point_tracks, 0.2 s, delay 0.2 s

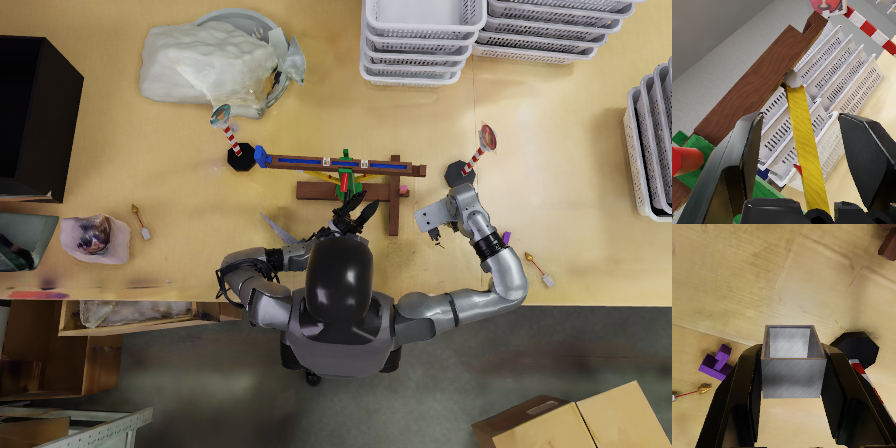R 262 -17 1218, 2 20 98, -32 -93 20, 30. L 76 -57 1197, 68 -70 -20, 60 38 71, 46. Camera 1340, 0 -22 -98
0: (459.3, 204.6, 1.101)
1: (452.6, 226.8, 1.213)
2: (444.7, 207.0, 1.223)
10: (333.6, 235.8, 1.221)
11: (377.2, 204.9, 1.220)
12: (361.2, 193.0, 1.173)

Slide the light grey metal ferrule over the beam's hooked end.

0: (456.3, 180.7, 1.071)
1: (448.3, 199.8, 1.186)
2: (446.9, 191.3, 1.190)
10: (338.6, 236.1, 1.213)
11: (383.0, 205.6, 1.208)
12: (366.4, 193.7, 1.162)
